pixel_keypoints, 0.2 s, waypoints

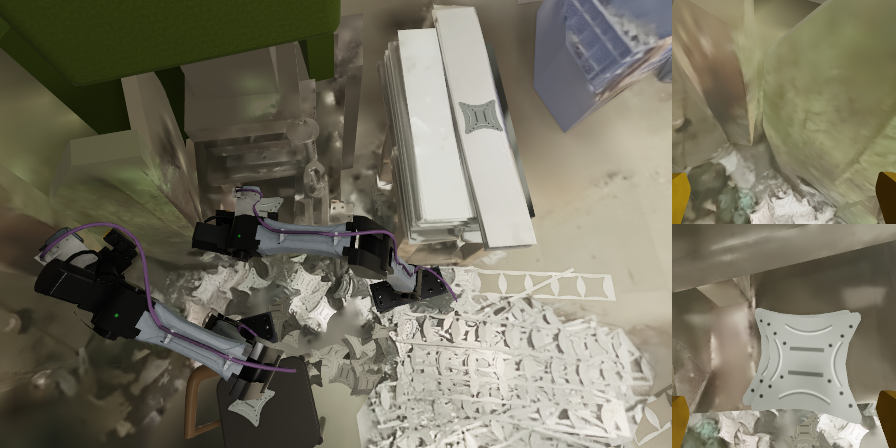R -222 -23 931, -14 -41 90, 98 4 17, 93. L -506 59 751, -63 -40 66, 69 -69 23, 93. Camera 1748, 0 -31 -95

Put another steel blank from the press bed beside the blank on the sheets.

R410518573397484570441490558 L267587500278515500232572500
